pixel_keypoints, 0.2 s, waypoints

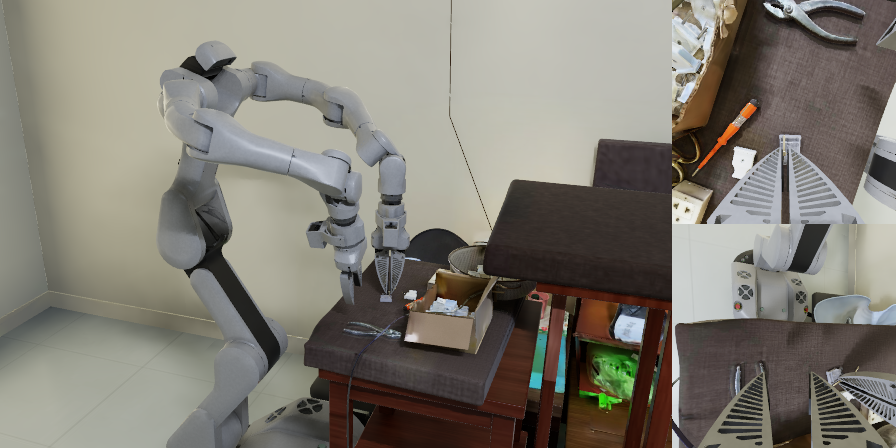R 44 166 1684, 11 75 66, 32 -65 69, 54. L 143 173 1833, 0 96 29, -100 -3 7, 6. Camera 823, 0 -94 -34

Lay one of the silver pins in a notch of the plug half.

R513548500513617498523581501 L555531499550594499557594499
